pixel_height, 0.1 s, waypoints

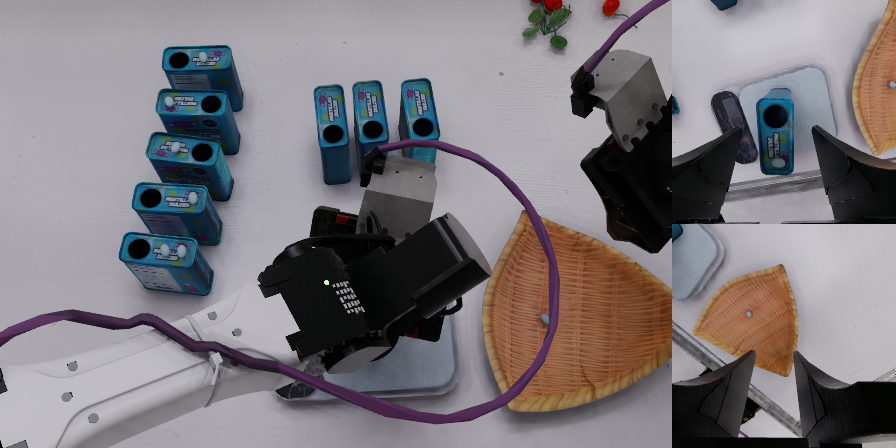R 243 660 288, -33 89 30, 70 2 72, 43. L 10 729 240, 11 79 60, 97 3 -22, 80. Camera 855, -4 92 39, 100 4 0

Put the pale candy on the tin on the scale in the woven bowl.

R628211195501500500501 L371280190502499497500
